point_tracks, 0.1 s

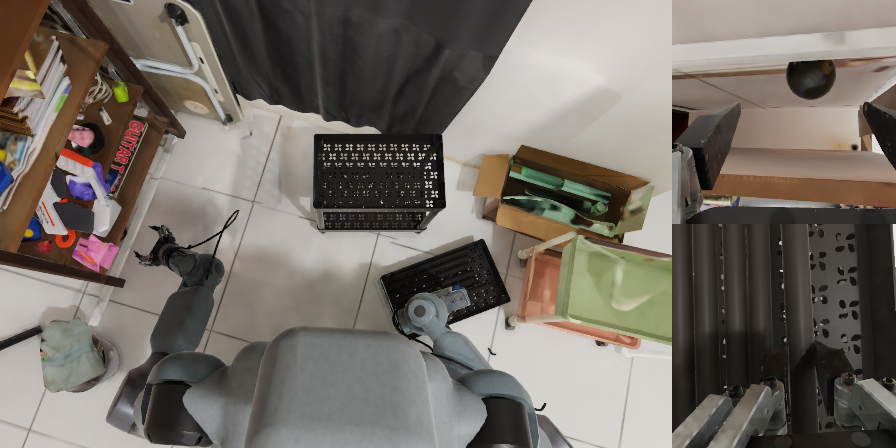R 306 218 1352, 35 6 93, 36 91 -20, 17. L -555 45 1383, -75 -26 60, -45 87 -19, 78. Camera 1445, 0 -22 -98
0: (438.1, 305.6, 1.240)
1: (442.1, 295.3, 1.356)
2: (447.4, 307.8, 1.349)
10: (165.6, 252.1, 1.311)
11: (133.9, 254.6, 1.374)
12: (151.9, 224.8, 1.393)

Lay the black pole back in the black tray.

0: (437.2, 306.6, 1.250)
1: (442.4, 299.3, 1.364)
2: (445.2, 306.0, 1.360)
10: (161.6, 250.8, 1.317)
11: (129.6, 254.8, 1.378)
12: (146.9, 224.3, 1.397)
